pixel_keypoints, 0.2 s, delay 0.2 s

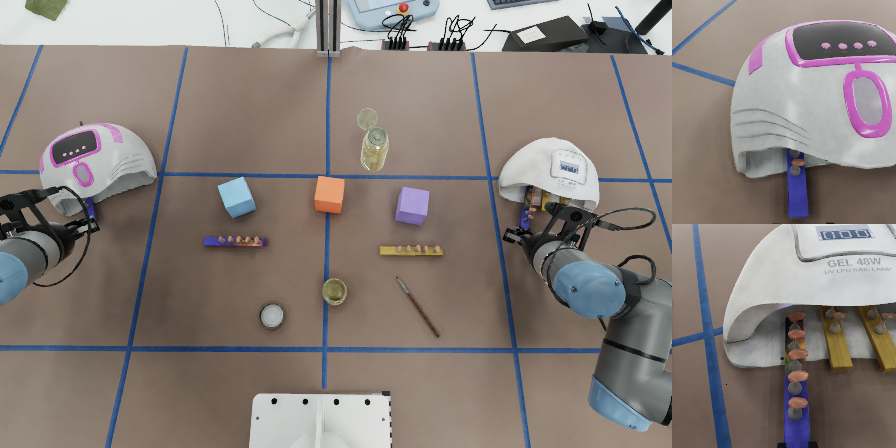R 424 20 817, 18 -25 95, 94 31 -10, 17. L -543 2 770, -24 -25 94, 93 -34 14, 35. Camera 796, 2 -35 -94

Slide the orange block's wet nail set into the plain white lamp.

R712488537688468531697472533 L217527500256496499233507501
